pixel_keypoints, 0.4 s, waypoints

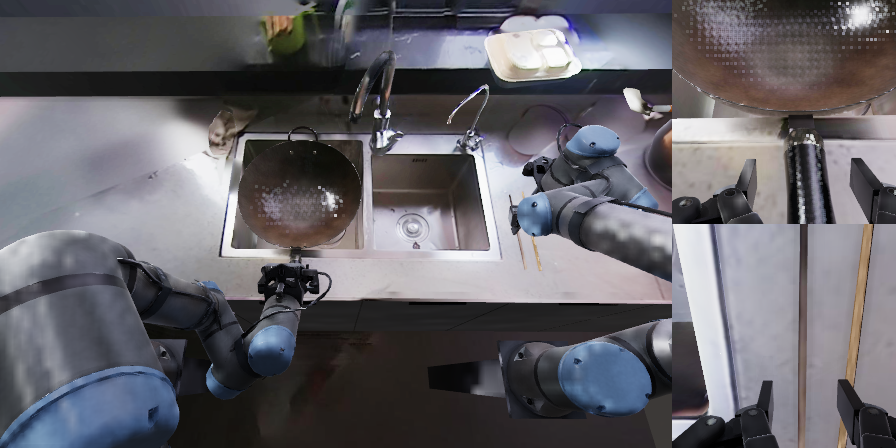R 493 16 911, 1 56 83, 100 0 -1, 45. L -107 113 878, 1 -36 93, 100 1 -1, 64. Camera 1085, -1 -40 -92

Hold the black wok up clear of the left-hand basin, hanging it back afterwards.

R709468500673509500700509500 L452606506476567505440567505
